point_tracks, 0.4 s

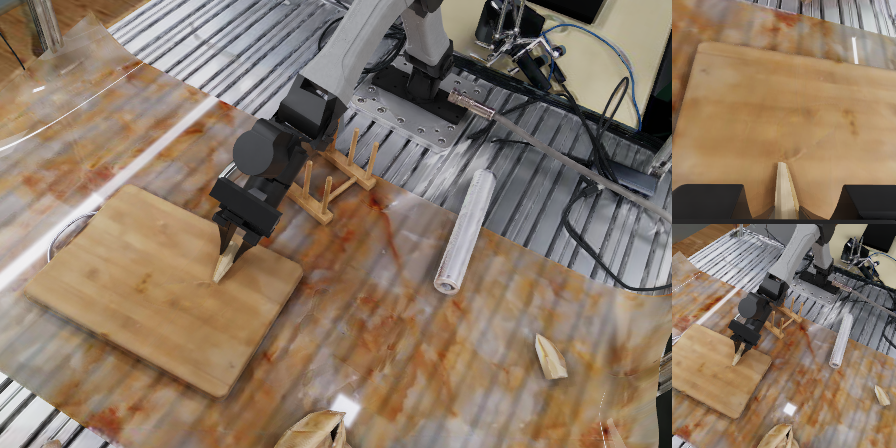R -159 43 899, -53 83 19, -84 -54 -1, 18. Camera 800, 13 -59 -80
0: (271.7, 186.2, 0.876)
1: (242.5, 259.1, 0.899)
2: (221.3, 245.7, 0.899)

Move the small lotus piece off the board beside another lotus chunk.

0: (272.7, 174.1, 0.854)
1: (240.8, 248.1, 0.877)
2: (222.6, 236.6, 0.877)
